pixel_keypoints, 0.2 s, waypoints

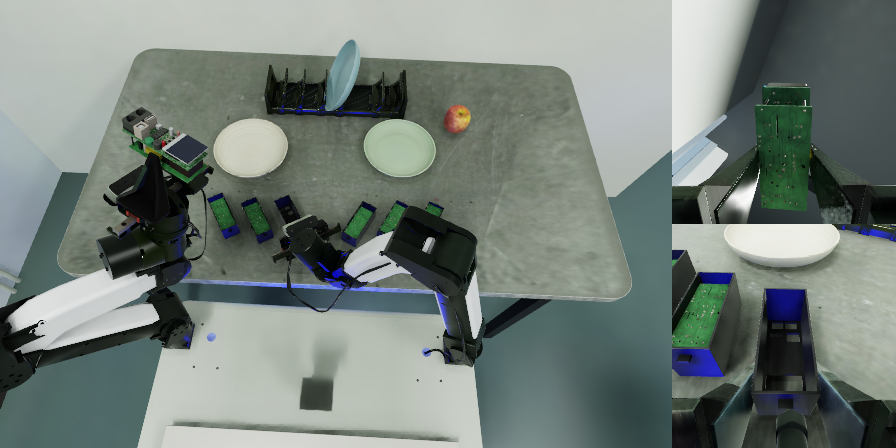R -96 9 995, -41 -44 80, 88 -40 23, 40. L -203 -83 497, 30 -63 -72, -44 58 -69, 36. Camera 920, 2 -46 -89

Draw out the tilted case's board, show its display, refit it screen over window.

R480544502458510507466505498 L332492500326402525338391476
